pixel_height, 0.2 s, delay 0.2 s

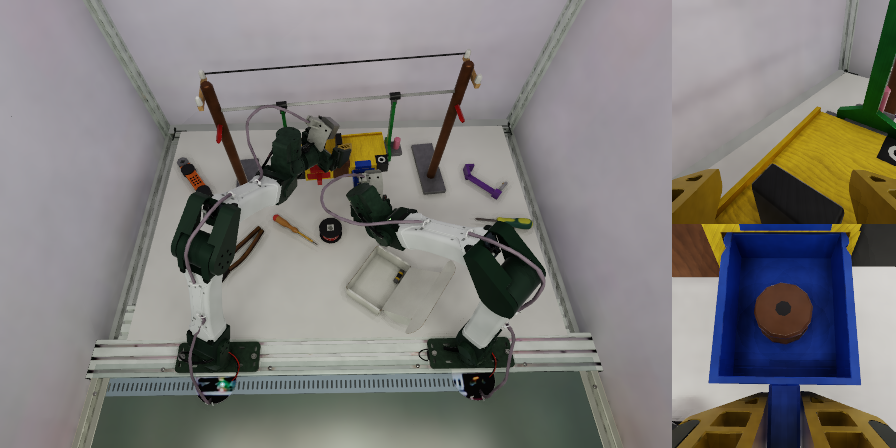R 72 838 549, -7 62 78, 100 0 9, 13. L -2 744 682, 71 18 68, 68 5 -73, 65. Camera 950, -1 87 50, 100 1 0

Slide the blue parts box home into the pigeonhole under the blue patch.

R366199106501500500487 L339139206500500500501
